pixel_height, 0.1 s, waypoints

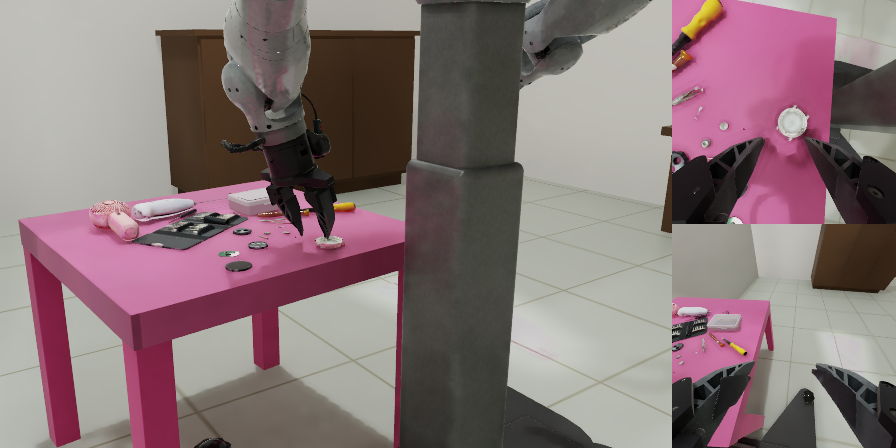R 201 158 1205, -53 61 60, 75 0 66, 79. L -39 294 991, 26 95 17, 71 -7 -70, 52. Camera 323, 0 28 96, 100 0 0

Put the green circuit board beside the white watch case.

L246235030480476522501
